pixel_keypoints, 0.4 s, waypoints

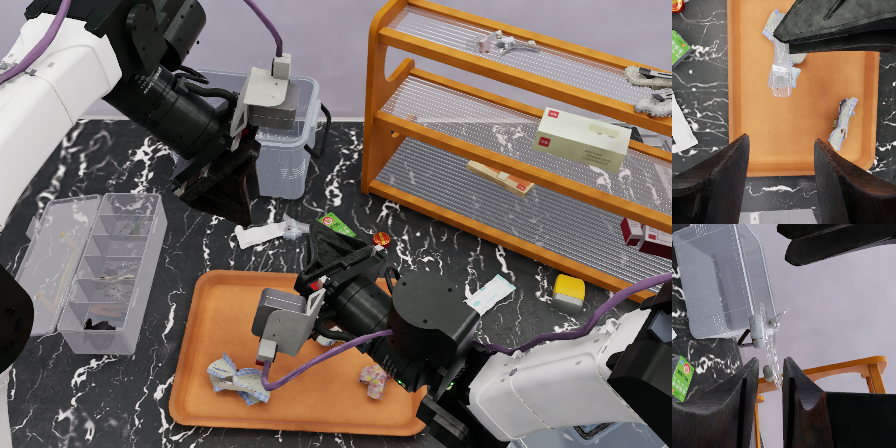R -24 12 696, -69 -58 43, 27 -76 -60, 15. L -95 -22 679, 68 53 51, -5 72 -70, 39. Camera 734, 0 -65 -76

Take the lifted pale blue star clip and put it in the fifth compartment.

R557621500474532498481501502 L360406531442533527448471530
